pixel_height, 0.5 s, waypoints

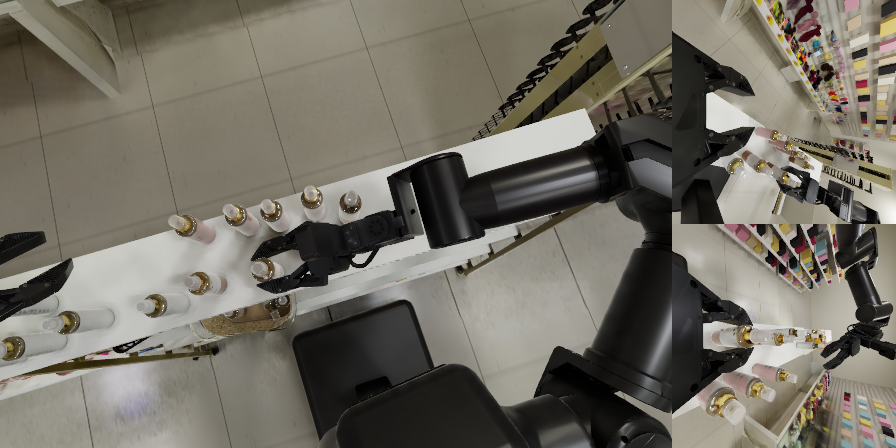R -130 674 40, -84 50 -22, -25 0 97, 41. L -441 590 65, 51 61 60, 76 0 -65, 60. Camera 794, 0 98 18, 100 0 0

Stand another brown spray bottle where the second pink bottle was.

R251273100500501500520 L054252203500500500501
